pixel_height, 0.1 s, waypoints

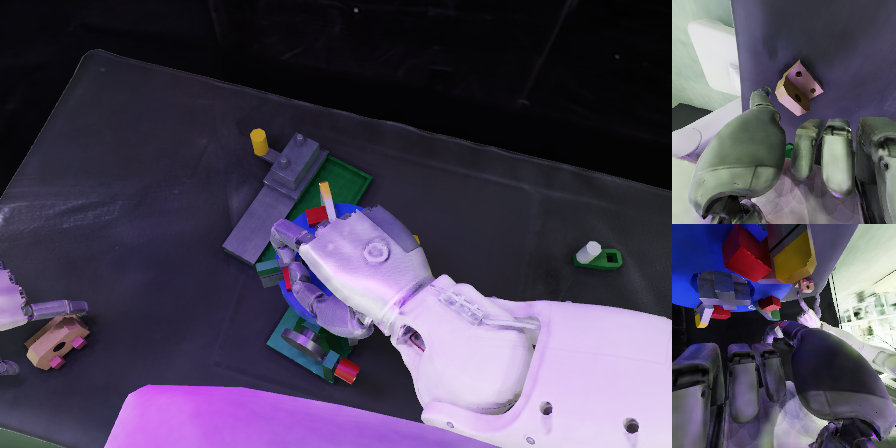R -52 549 190, -58 78 25, 14 40 -91, 0, tips -35 -93 188, -35 -95 192, -21 -75 99, -2 -79 92, 15 -87 82. L -384 724 161, 0 100 0, 69 -1 73, 90, tips -62 48 199, -63 154 198, -20 75 102, 0 77 96, 19 83 84. Camera 796, 0 92 40, 100 0 0

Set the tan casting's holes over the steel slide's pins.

R285265247500500500500t500500500i500500500l500500500 L041334063500500500502t500501500i500499500m500500500r500500500
